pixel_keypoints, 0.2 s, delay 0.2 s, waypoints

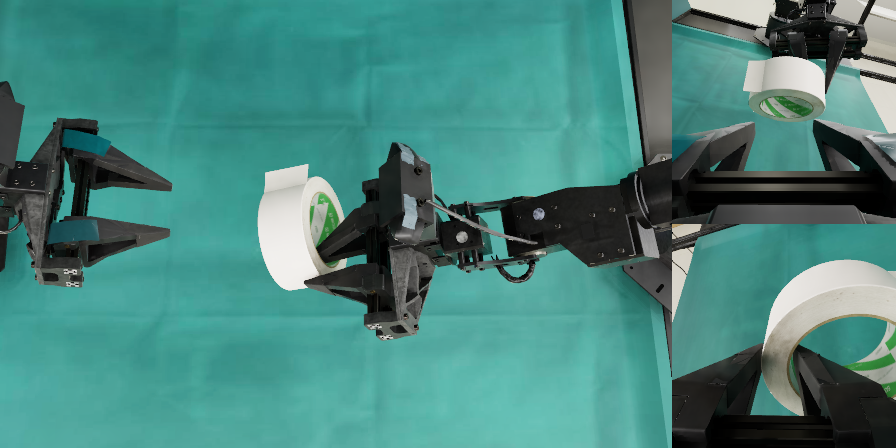R -21 46 634, -91 20 36, 1 -87 50, 19. L -168 -16 602, 95 7 29, 6 90 -43, 45. Camera 780, 3 -21 -98

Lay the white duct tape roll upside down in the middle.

R560588442457643491461616480 L136494414268601454280503473
